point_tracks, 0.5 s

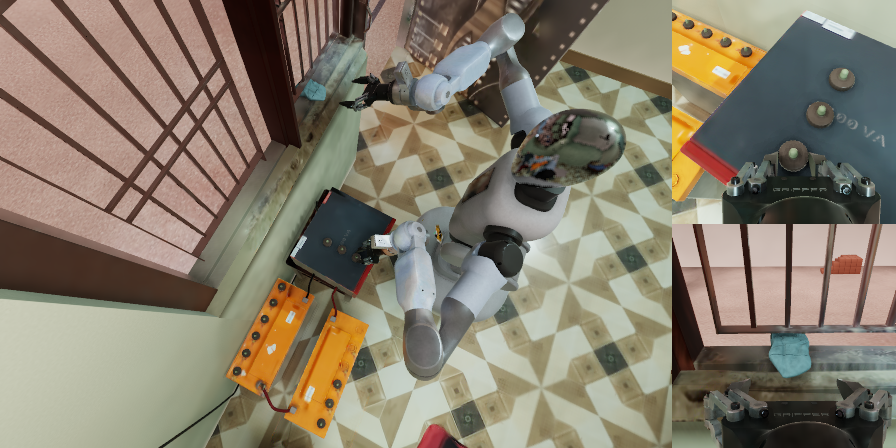R 33 -435 1058, -80 -23 56, 44 -86 27, 95. L 82 127 1232, -50 30 81, -7 -95 31, 35. Camera 1846, 0 -31 -95
0: (377.4, 92.1, 0.991)
1: (338.3, 105.4, 1.042)
2: (353.3, 79.5, 1.074)
10: (376.2, 249.8, 1.134)
11: (356.8, 250.1, 1.240)
12: (358.1, 264.2, 1.223)

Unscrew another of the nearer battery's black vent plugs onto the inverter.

0: (377.5, 92.1, 0.991)
1: (338.3, 105.4, 1.042)
2: (353.3, 79.4, 1.074)
10: (375.8, 249.7, 1.135)
11: (356.3, 248.6, 1.243)
12: (357.9, 265.8, 1.222)
